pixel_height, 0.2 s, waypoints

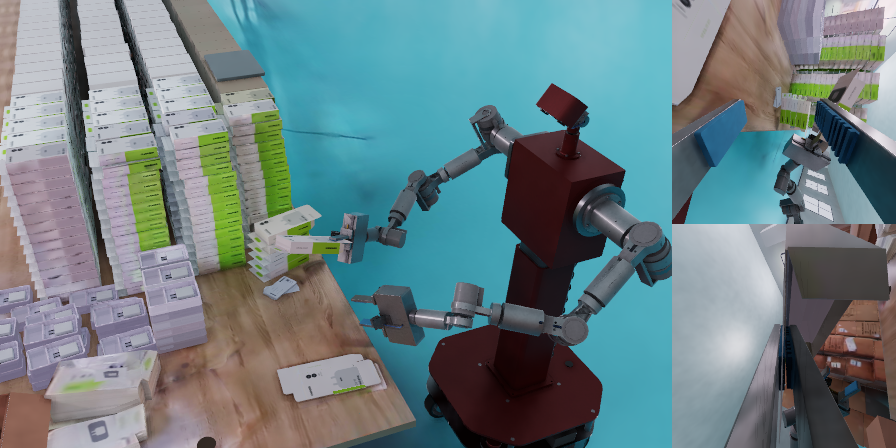R -5 1096 1520, -46 -46 -76, -14 88 -44, 1. L 66 1158 1296, -74 38 56, -30 -93 22, 63. Base. Head 0 54. Camera 1339, 0 56 83, 100 0 0

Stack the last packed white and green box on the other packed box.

R332232255501494502499 L361311181500500500501 B500500500
